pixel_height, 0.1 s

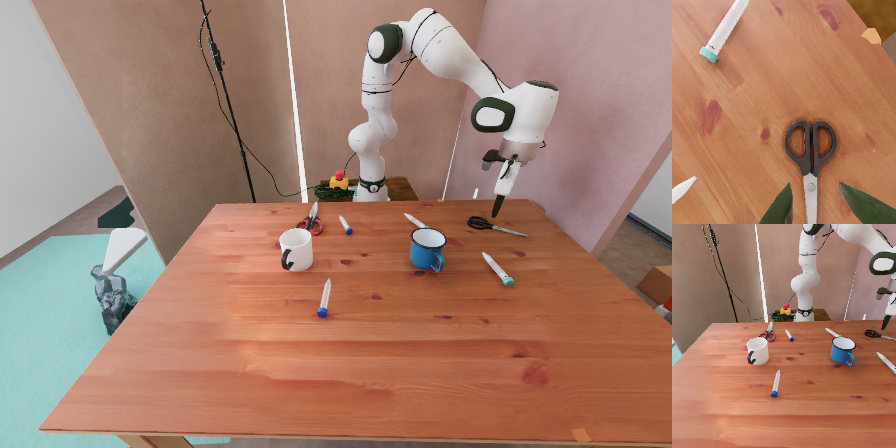R 479 425 688, 0 100 -1, 59 1 81, 48. Camera 490, -2 55 83, 100 4 0

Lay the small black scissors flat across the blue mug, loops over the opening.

R498211065501500500499
